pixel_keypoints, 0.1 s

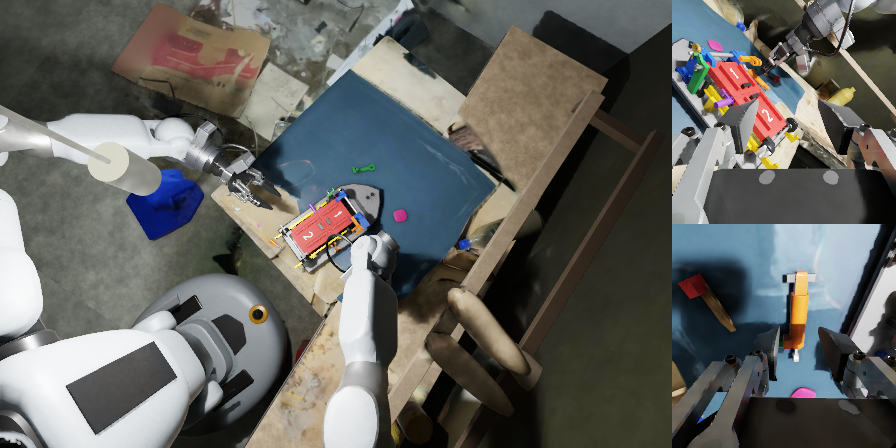R 108 90 1043, 9 5 99, -71 -70 10, 39. L -166 -62 922, 82 54 17, -26 63 -73, 59. Camera 1087, 0 -13 -99

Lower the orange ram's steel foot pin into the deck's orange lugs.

R536547505540552506530535504 L399428500431480497445452503
